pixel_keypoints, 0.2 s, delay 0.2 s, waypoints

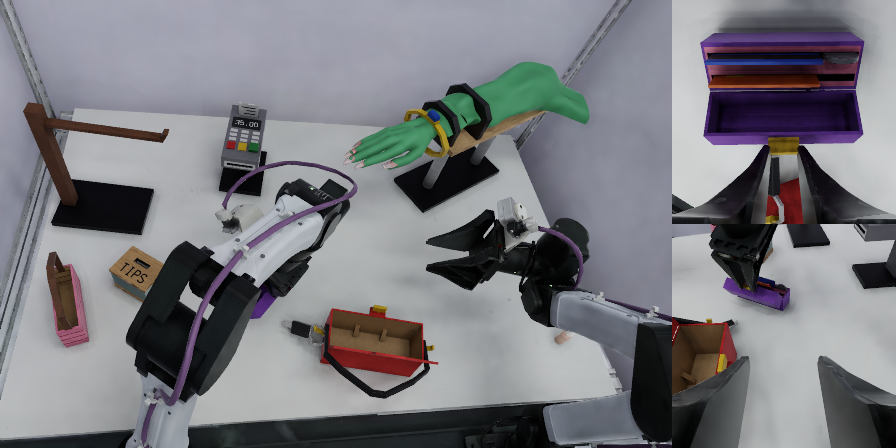R 171 50 841, -97 -22 -8, 13 -79 61, 50. L -108 108 870, -48 35 80, 52 -62 59, 21. Camera 859, 18 -57 -80

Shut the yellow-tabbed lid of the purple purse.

R632569526566577530566530524 L462575479442591481433601496
